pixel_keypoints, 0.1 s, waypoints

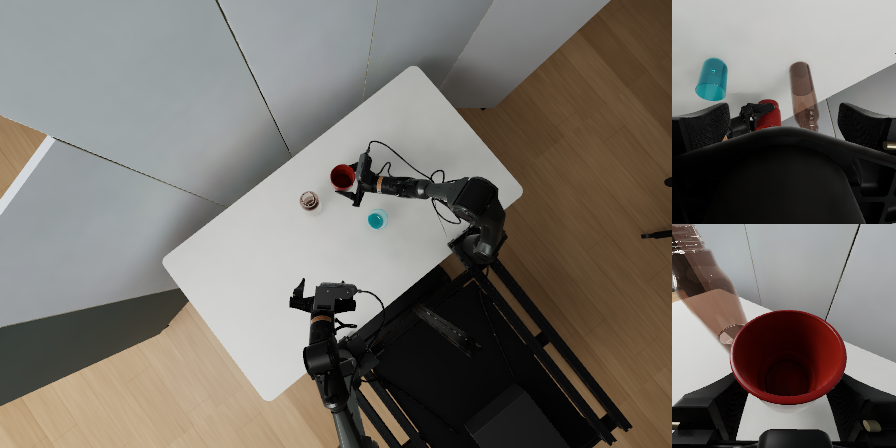R 21 -149 1081, -88 -16 45, 23 -97 11, 78. L -34 162 851, -2 -50 87, -99 -8 -7, 99. Camera 1164, 0 -8 -100

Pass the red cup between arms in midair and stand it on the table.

R538439514504442517509420513 L487641500464588500510592500
